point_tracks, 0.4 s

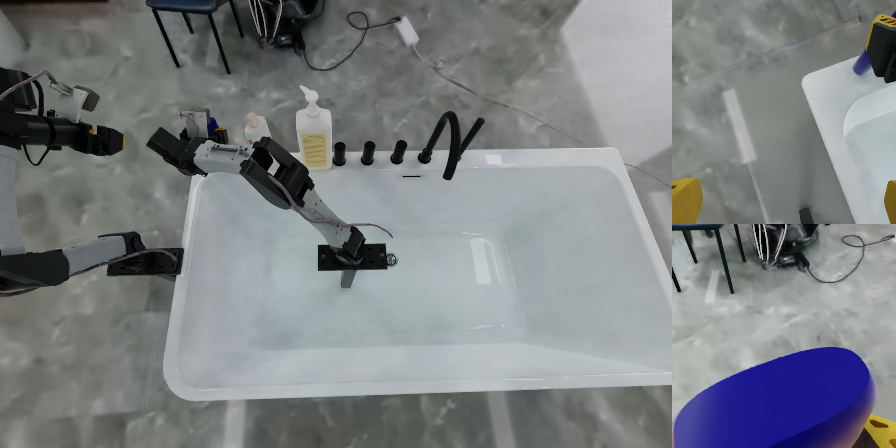R -371 -276 910, 2 -70 71, 100 6 2, 53. L -552 -213 731, 18 -23 96, 95 30 -10, 80. Camera 1383, 1 -35 -94
0: (196.7, 152.2, 0.824)
1: (198.4, 129.8, 0.909)
2: (223.3, 131.5, 0.911)
10: (50.2, 131.4, 0.616)
11: (122.5, 140.2, 0.726)
12: (85.9, 128.8, 0.736)

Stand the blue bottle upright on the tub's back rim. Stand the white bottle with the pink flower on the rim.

0: (201.8, 155.5, 0.844)
1: (211.1, 134.6, 0.931)
2: (221.6, 135.0, 0.930)
10: (50.2, 131.5, 0.616)
11: (122.6, 140.3, 0.726)
12: (85.8, 128.8, 0.736)
